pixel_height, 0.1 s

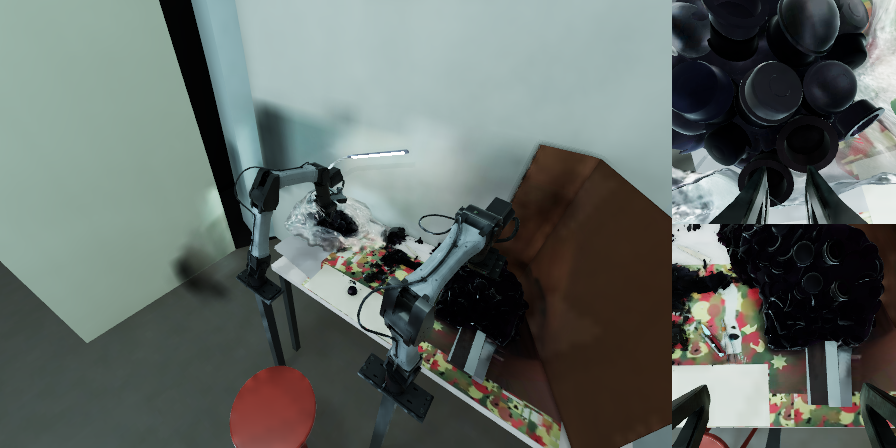R 378 555 543, 29 87 40, 79 1 -61, 98. L -36 721 996, 13 99 10, 56 1 -83, 26. Camera 881, 0 61 79, 100 0 0

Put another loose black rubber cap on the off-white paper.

R469263326 L329217162500502497499
